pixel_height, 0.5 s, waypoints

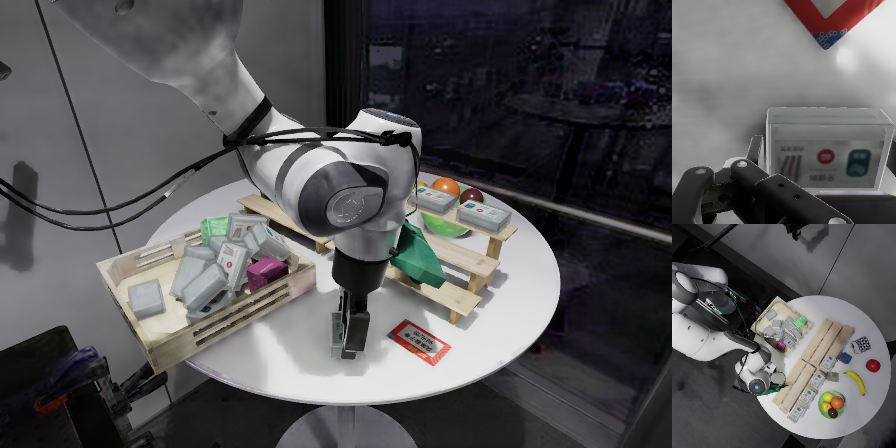R 10 443 434, -14 99 0, 3 0 -100, 83. Camera 453, -1 49 87, 100 1 0

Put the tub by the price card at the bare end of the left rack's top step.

R346335009500500500460
